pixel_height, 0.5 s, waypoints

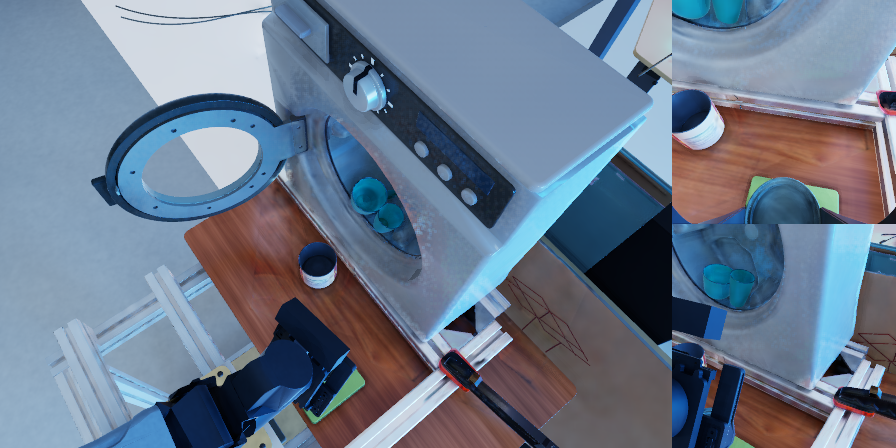R -23 730 150, 55 61 57, 72 0 -69, 63. Camera 791, 0 89 46, 100 0 0

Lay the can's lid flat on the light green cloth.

R314374032498500502496
